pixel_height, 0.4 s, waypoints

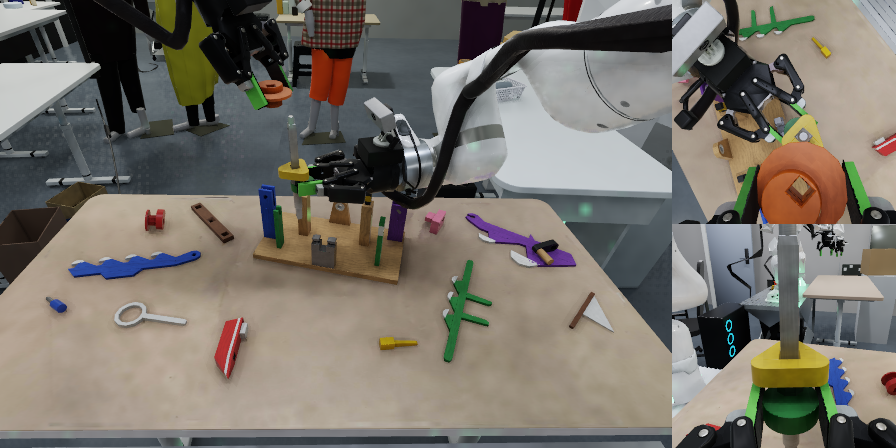R -49 325 541, -96 0 -28, -28 -3 96, 40. L -90 186 555, 45 87 -22, -47 1 -88, 60. Camera 557, 1 61 80, 100 -2 0

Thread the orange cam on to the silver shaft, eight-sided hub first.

R302182231500500500460 L276095372500501499460
